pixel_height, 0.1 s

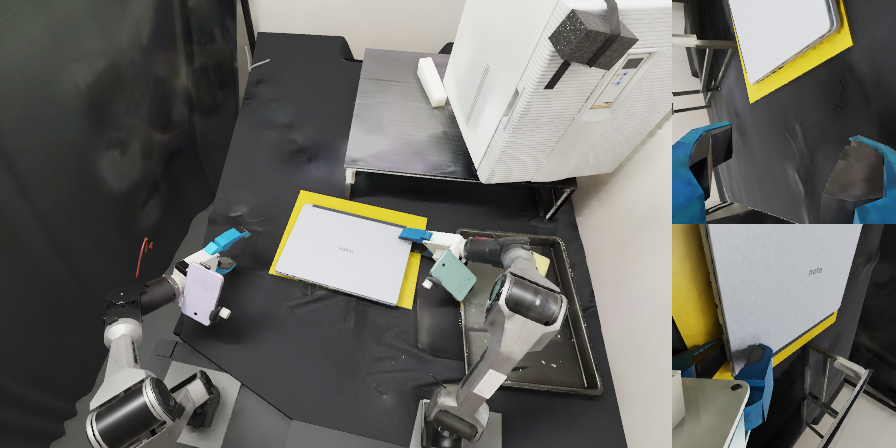R 199 938 536, -67 61 43, -62 -77 13, 33. L -234 881 481, 53 54 65, -34 84 -42, 74. Camera 969, 1 85 53, 100 -1 0

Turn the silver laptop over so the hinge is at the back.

R415237030497509503499 L238246088500500500501
